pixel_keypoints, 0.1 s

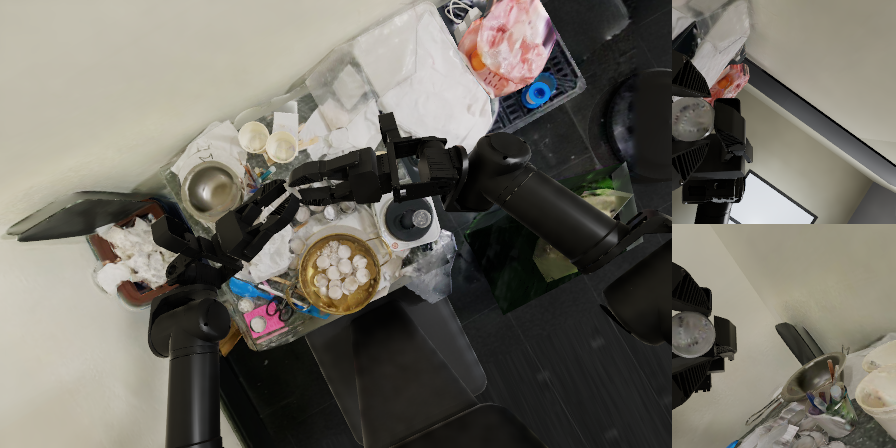R -66 -63 549, -97 13 20, 24 53 81, 37. L -85 -53 546, 76 -64 -13, 47 67 -57, 36. Camera 762, -1 0 -100

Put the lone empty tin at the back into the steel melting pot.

R529430500458433506467459494 L403519500457468505447442496
